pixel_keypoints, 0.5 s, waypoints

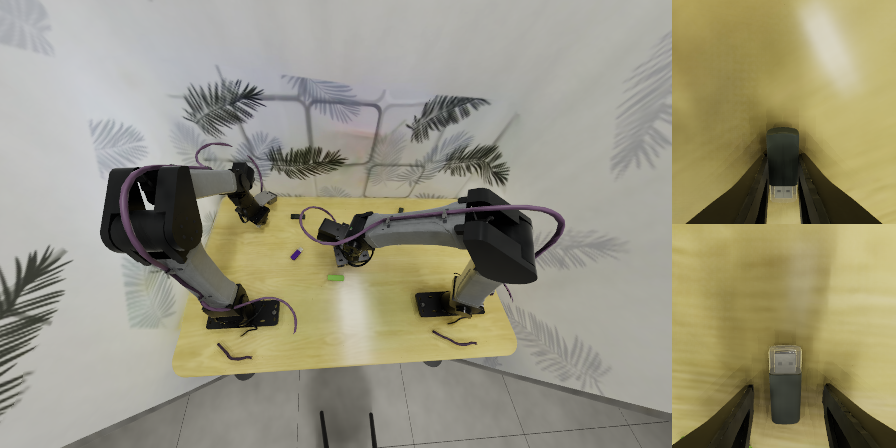R 44 120 656, -4 40 92, 98 -17 11, 44. L -285 -13 718, 1 42 91, 87 44 -21, 18. Camera 645, 3 -48 -88

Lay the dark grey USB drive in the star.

R514538412499563412518545438 L428461431444489446436487439
